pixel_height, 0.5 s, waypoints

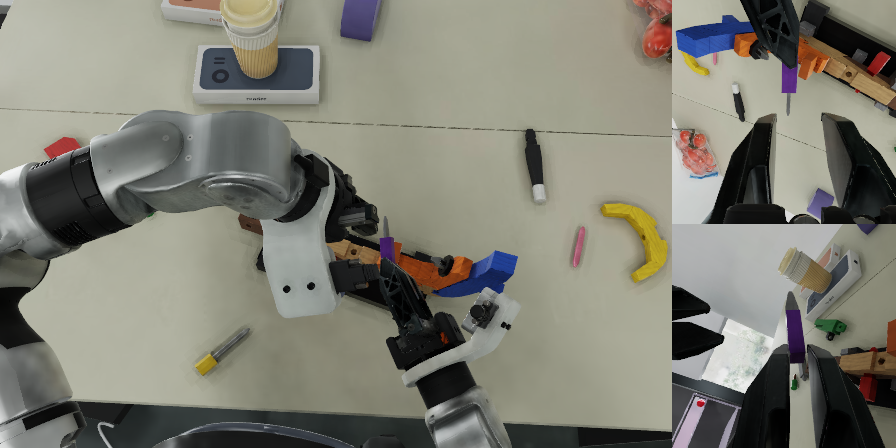R 53 518 187, -37 2 93, 46 87 16, 8. L 17 466 202, 46 88 10, -89 46 4, 24. Camera 683, 0 91 41, 100 0 0

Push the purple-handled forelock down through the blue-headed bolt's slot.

R380257178502497503492 L355233218500500500499
